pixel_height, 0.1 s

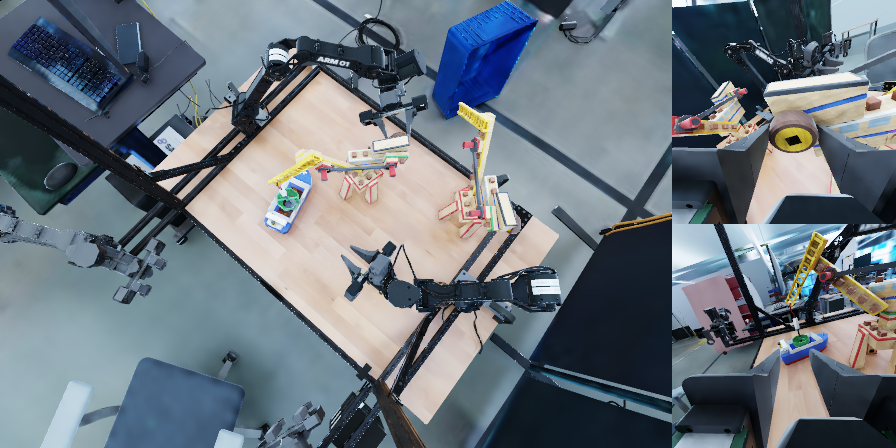R 33 896 141, -76 11 64, 65 24 72, 32. L 171 851 462, 18 24 -95, -94 33 -10, 51. Camera 1109, 0 97 24, 100 0 0

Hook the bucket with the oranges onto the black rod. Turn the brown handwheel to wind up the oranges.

R349253213500500500500 L398137258500500500518
